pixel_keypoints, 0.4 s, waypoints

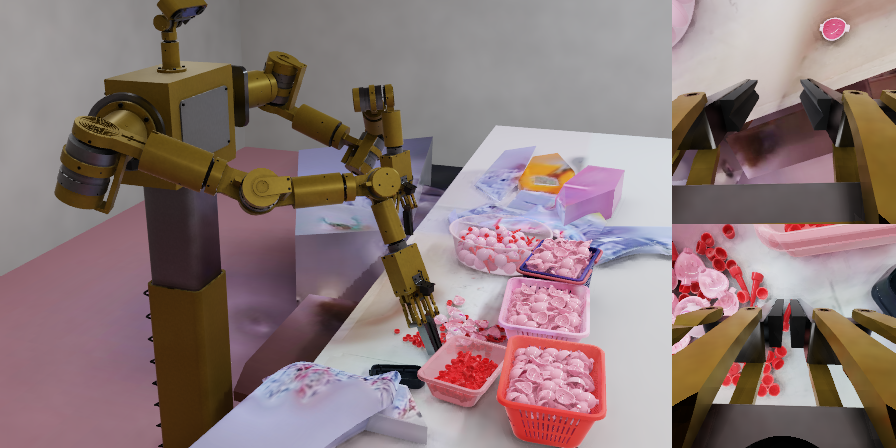R 213 266 1723, 34 94 4, -64 27 -72, 6. L 181 28 2137, 12 96 26, -64 27 -72, 45. Camera 862, 0 -94 -34

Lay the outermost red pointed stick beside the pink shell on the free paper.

R578594497599668496594673499 L562451500558521499574509501
